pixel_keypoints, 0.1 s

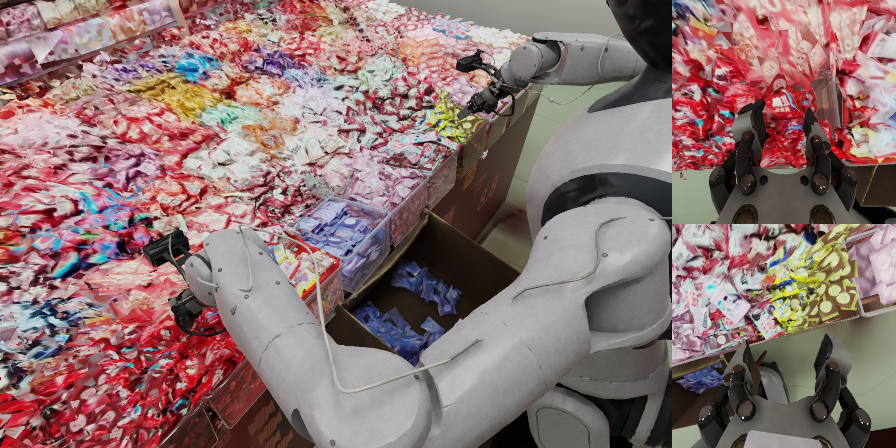R 381 -317 1235, -35 28 90, 80 -41 44, 90. L -257 149 806, -45 37 81, 69 -44 58, 48. Camera 882, 0 -73 -69

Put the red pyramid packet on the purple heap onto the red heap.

R663298500622341502645326498 L376596502368616487356628517
